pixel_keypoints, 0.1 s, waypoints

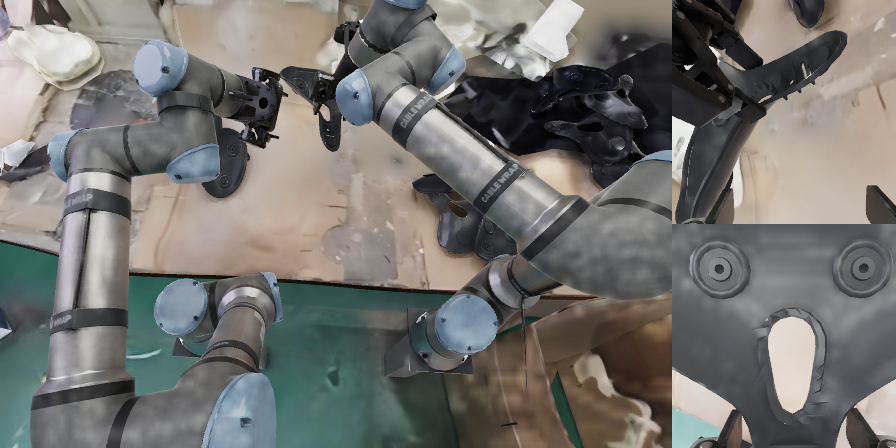R -13 -256 817, -41 39 83, 91 7 41, 72. L -121 -235 772, 41 -6 91, -25 95 17, 88. Camera 959, 2 -46 -89

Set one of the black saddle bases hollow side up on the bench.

R518279502484333511504340491 L385314605410368592419306604
